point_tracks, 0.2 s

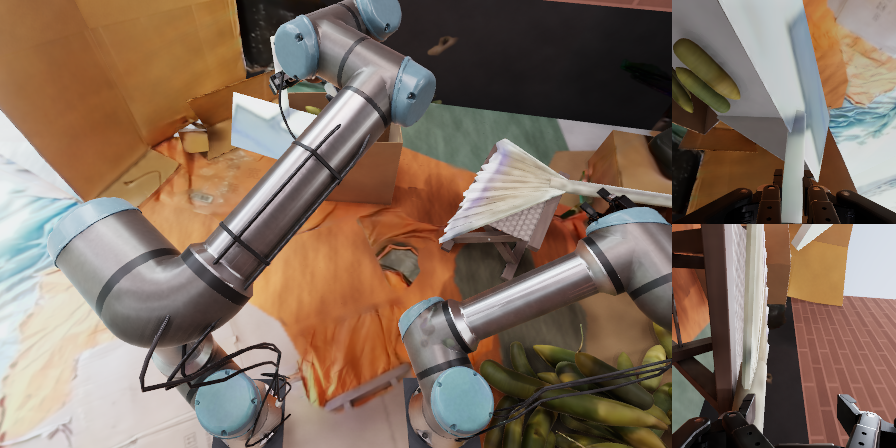R 699 -72 1109, -59 -73 34, 0 -42 -91, 77. L -116 -285 837, -59 8 81, -65 54 -53, 20. Camera 1239, -2 -51 -86
0: (628.2, 230.3, 1.069)
1: (581.9, 206.0, 1.153)
2: (602.1, 189.0, 1.066)
10: (310.9, 62.3, 0.740)
11: (272.5, 89.1, 0.826)
12: (286.5, 82.2, 0.847)

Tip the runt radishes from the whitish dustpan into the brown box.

0: (628.2, 230.3, 1.068)
1: (582.0, 206.0, 1.153)
2: (602.1, 189.1, 1.065)
10: (316.0, 48.3, 0.743)
11: (279.5, 76.7, 0.832)
12: (286.6, 74.0, 0.844)
